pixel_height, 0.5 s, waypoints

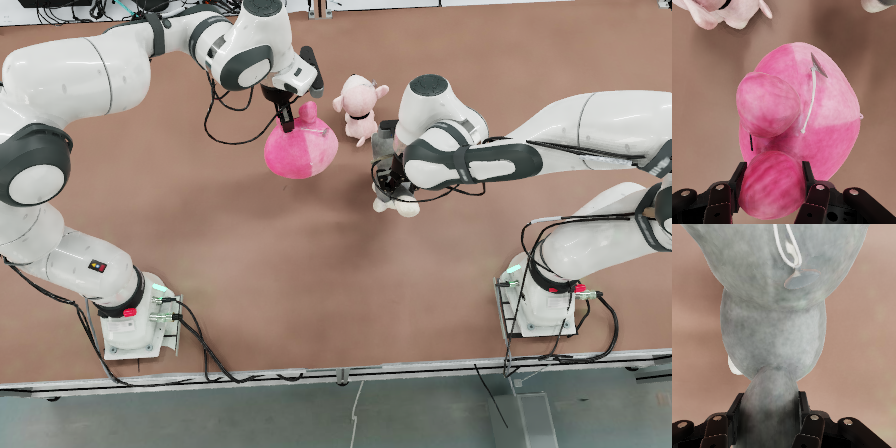R 150 1031 504, -3 99 -14, 99 5 12, 47. L -136 954 668, 0 100 -1, 28 -1 -96, 50. Camera 1219, -1 92 38, 100 1 0

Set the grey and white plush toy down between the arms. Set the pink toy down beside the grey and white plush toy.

R400199159536498493460 L286128236500500501461
